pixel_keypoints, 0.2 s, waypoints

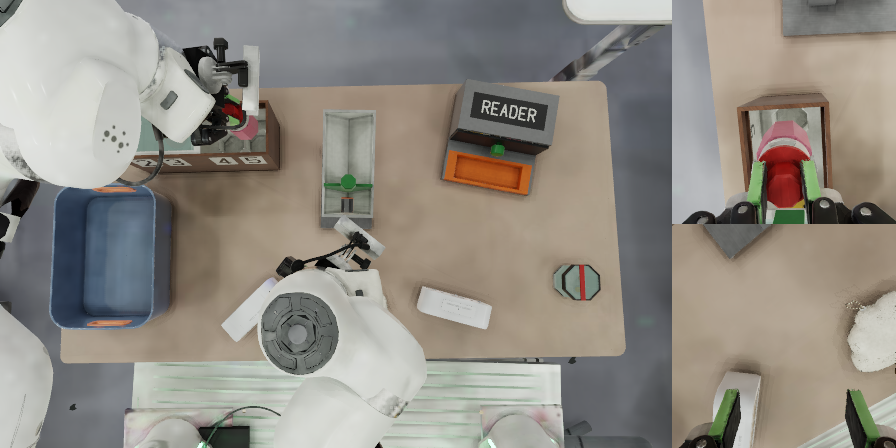R -26 106 676, 1 3 100, 79 61 -3, 67. L -168 -178 614, 25 -2 97, 1 100 2, 23. Camera 845, -1 -8 -100

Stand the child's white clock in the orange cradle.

R443620524434579521474630518 L346297496395341497394322497
